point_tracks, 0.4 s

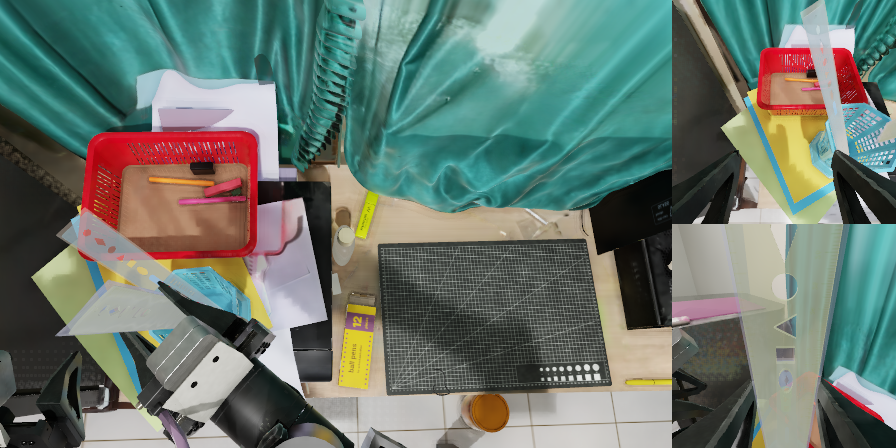R -152 75 390, -77 -62 14, 63 -74 22, 39. L -300 143 476, -3 -63 78, 100 -1 4, 64. Camera 768, 5 -26 -96
0: (261.4, 413.0, 0.373)
1: (126.1, 343.5, 0.384)
2: (177.3, 287.6, 0.397)
10: (-29.5, 494.5, 0.383)
11: (80.5, 365.7, 0.478)
12: (-4.9, 367.1, 0.474)

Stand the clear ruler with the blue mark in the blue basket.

0: (283.9, 411.4, 0.448)
1: (173.1, 348.8, 0.456)
2: (207.6, 310.0, 0.467)
10: (-29.8, 494.6, 0.383)
11: (80.6, 365.8, 0.478)
12: (-5.5, 367.4, 0.475)
